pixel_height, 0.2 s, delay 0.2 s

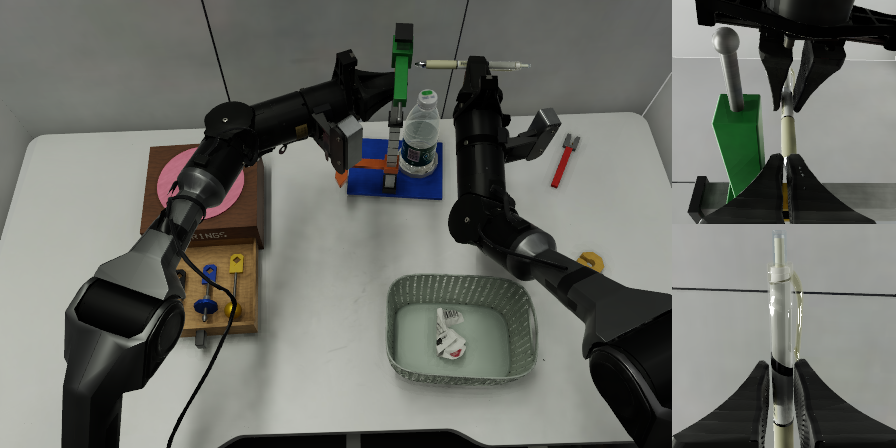R 169 571 542, 5 -12 99, 1 99 12, 10. L 62 564 515, 92 3 38, -2 100 -2, 0. Camera 880, -3 88 48, 100 3 0

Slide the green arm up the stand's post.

R478070311501501500490 L397077330503500498500
